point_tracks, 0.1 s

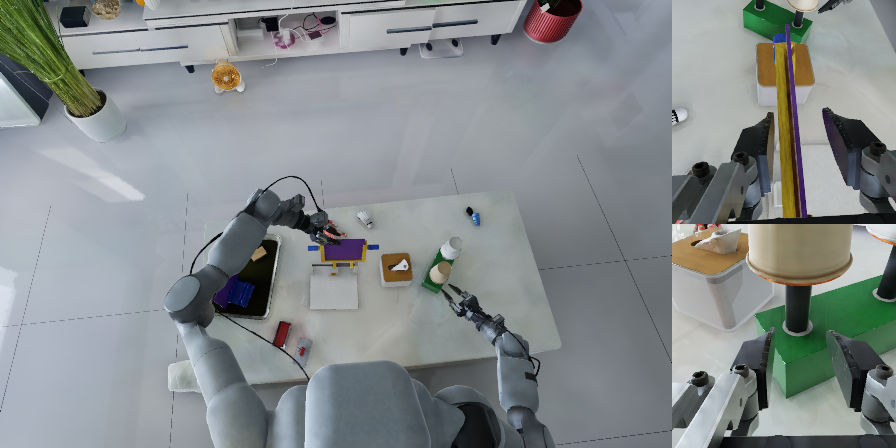R 422 246 1406, -51 -54 67, 83 -50 23, 36. L 7 53 1270, 73 38 56, 2 82 -58, 31. Camera 1474, -1 -42 -91
0: (470.5, 310.4, 1.326)
1: (441.0, 292.6, 1.400)
2: (452.3, 284.6, 1.413)
10: (311.3, 226.2, 1.202)
11: (338.3, 245.7, 1.255)
12: (338.0, 233.2, 1.284)

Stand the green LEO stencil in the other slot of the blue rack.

0: (470.4, 310.4, 1.326)
1: (441.0, 292.6, 1.400)
2: (452.3, 284.6, 1.413)
10: (312.6, 227.0, 1.207)
11: (339.3, 246.3, 1.261)
12: (339.0, 234.1, 1.289)
